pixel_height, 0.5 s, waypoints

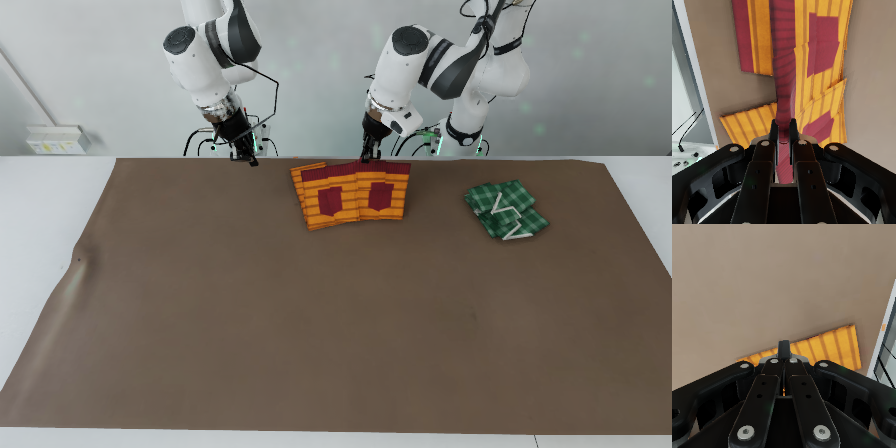R -214 718 719, 25 97 0, 7 -2 100, 0. L 80 706 724, -17 98 11, 1 11 -99, 11. Camera 879, 0 81 59, 100 -1 0

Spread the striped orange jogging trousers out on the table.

R253162161500500500499 L370186182517499497489
